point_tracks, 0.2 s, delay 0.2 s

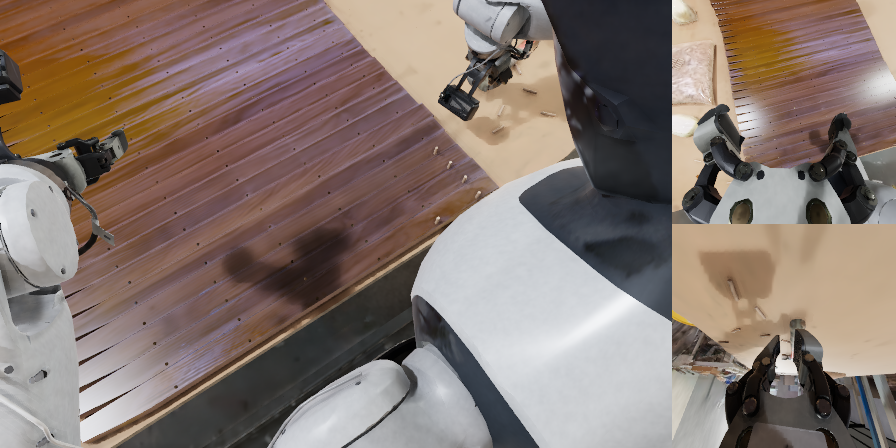R 304 -285 982, 26 22 94, -71 -62 34, 18. L -311 -82 561, -26 -41 87, 95 -29 14, 120. Camera 807, 1 -45 -89
0: (489.7, 48.6, 0.869)
1: (495.4, 86.9, 0.975)
2: (479.9, 77.0, 0.988)
10: (35.5, 189.2, 0.456)
11: (126.2, 136.2, 0.571)
12: (0.8, 169.4, 0.551)

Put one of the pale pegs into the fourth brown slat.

0: (508.6, 79.6, 0.874)
1: (510.0, 109.0, 0.985)
2: (492.6, 101.5, 0.995)
